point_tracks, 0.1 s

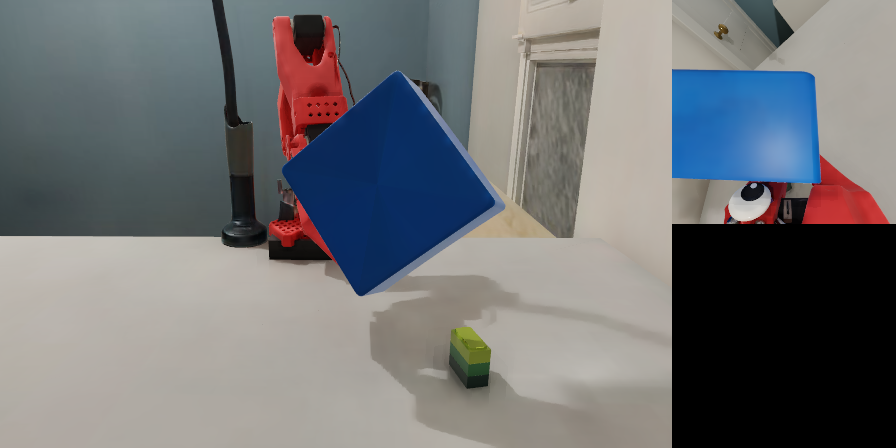R 25 18 369, 19 63 -75, -75 59 30, 3. Camera 215, -1 -96 -30
0: (337.8, 160.0, 0.460)
1: (383.2, 240.4, 0.366)
2: (358.8, 258.7, 0.372)

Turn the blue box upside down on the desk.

0: (318.9, 170.7, 0.462)
1: (346.1, 254.1, 0.366)
2: (322.9, 267.5, 0.371)
